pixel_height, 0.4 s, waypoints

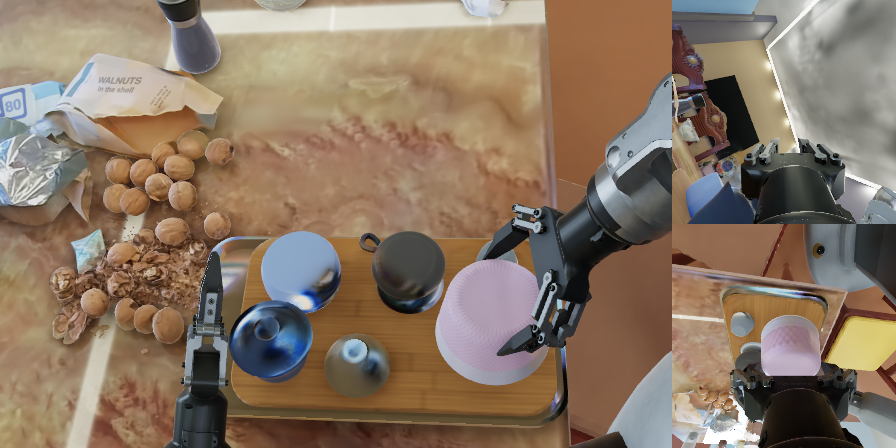R 71 714 378, -54 84 -2, 4 0 -100, 98. L -191 649 404, 14 -55 82, 26 -78 -57, 33. Camera 853, -9 82 56, 99 11 0

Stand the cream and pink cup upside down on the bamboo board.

R491319115500500500459 L212265204500500500501
